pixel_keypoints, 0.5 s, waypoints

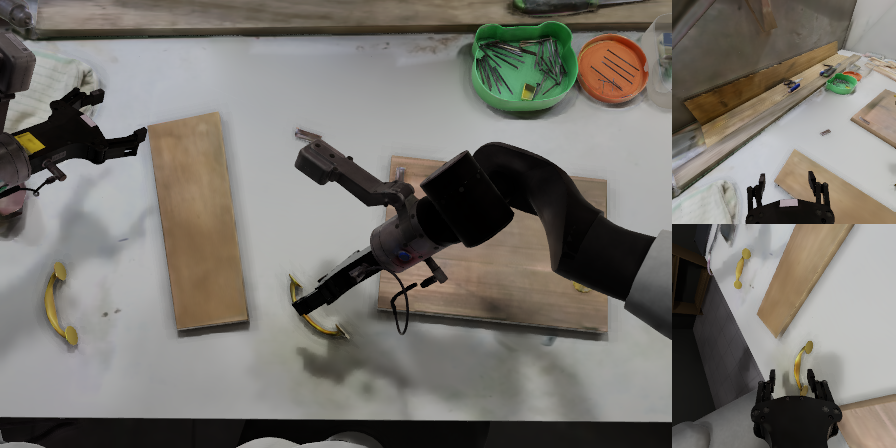R -24 85 795, -60 42 68, 52 -43 74, 51. L -274 -132 787, 55 -43 72, 74 65 -17, 71. Camera 866, -3 -26 -97

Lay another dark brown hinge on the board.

R564541465481614475517568477 L218370509316363519293323511
